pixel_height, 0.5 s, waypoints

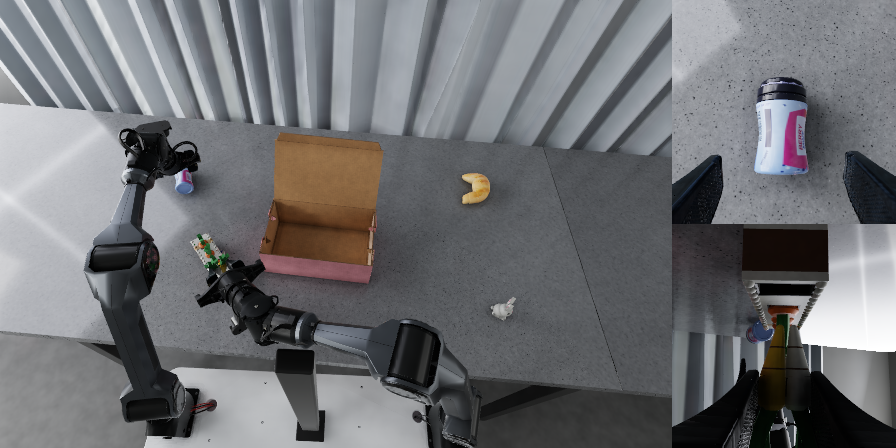R -228 722 365, -53 49 69, -80 -2 -60, 29. L -398 731 658, -17 85 50, 95 0 32, 71. Camera 834, 2 83 56, 100 -3 0

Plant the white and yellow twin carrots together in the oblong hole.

R223271101500500497493 L176169103501500500501
